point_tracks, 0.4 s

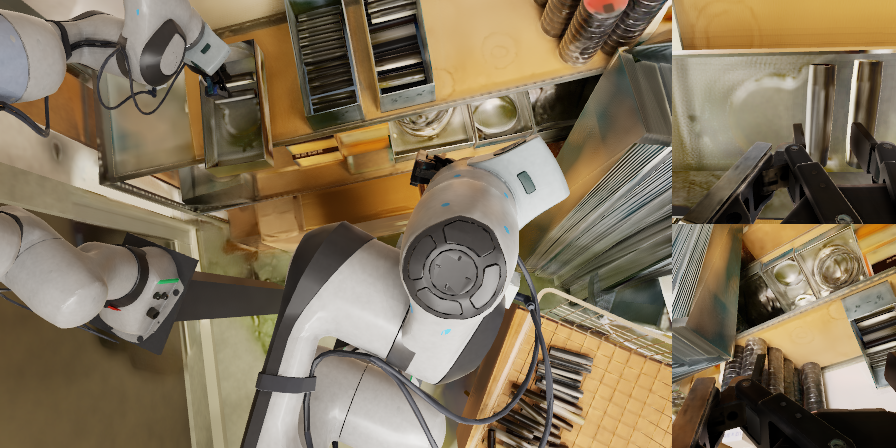R 186 -72 629, 31 -30 90, -93 -30 22, 87. L -248 -313 1072, 17 21 96, -10 -97 22, 41. Camera 1505, -17 -16 -97
0: (471.4, 191.1, 0.520)
1: (517.0, 180.9, 0.617)
2: (436.7, 158.9, 0.640)
10: (203.1, 56.9, 0.956)
11: (225.7, 73.8, 1.078)
12: (227.1, 98.0, 1.065)

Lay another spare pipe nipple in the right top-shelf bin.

0: (471.4, 191.1, 0.520)
1: (517.3, 181.0, 0.617)
2: (436.5, 158.9, 0.641)
10: (204.4, 63.0, 0.968)
11: (227.9, 77.9, 1.090)
12: (228.8, 102.4, 1.077)
